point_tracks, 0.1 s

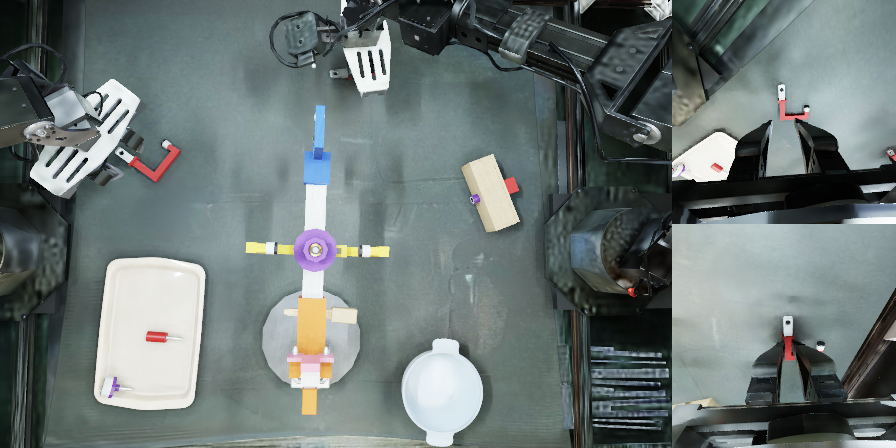R 34 -249 704, -12 8 99, -15 -99 6, 9. L -300 -91 622, -10 4 99, 60 -79 9, 33. Camera 699, 5 -7 -100
0: (372.1, 31.3, 0.585)
1: (358.7, 78.5, 0.703)
2: (355.9, 61.1, 0.705)
10: (86.3, 141.3, 0.503)
11: (138.1, 146.1, 0.624)
12: (114.2, 174.8, 0.620)

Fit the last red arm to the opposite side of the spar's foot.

0: (372.4, 32.8, 0.586)
1: (358.7, 77.1, 0.704)
2: (356.9, 65.2, 0.705)
10: (94.7, 144.9, 0.523)
11: (142.2, 149.7, 0.645)
12: (119.3, 176.8, 0.639)
